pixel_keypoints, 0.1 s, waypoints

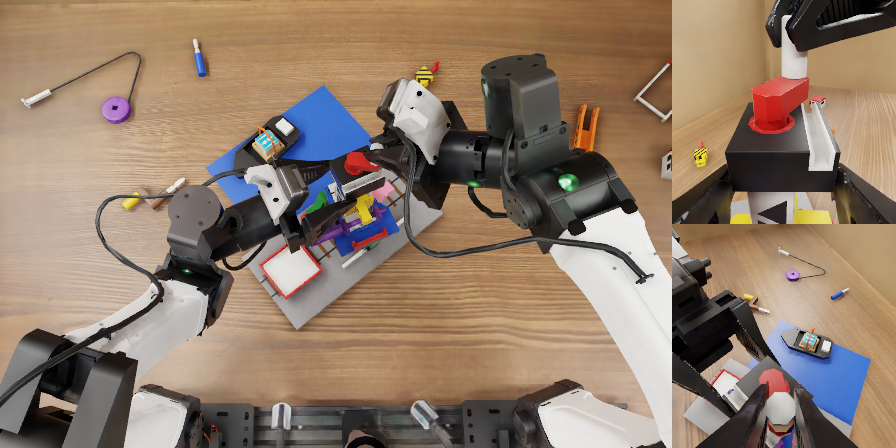R 48 -86 653, -78 -15 60, 38 -88 27, 15. L 2 -50 719, 91 -40 14, 42 86 -30, 51. Camera 890, -1 -31 -95

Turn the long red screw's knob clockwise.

R613430495513434491522400490 L416498500512474501491410499
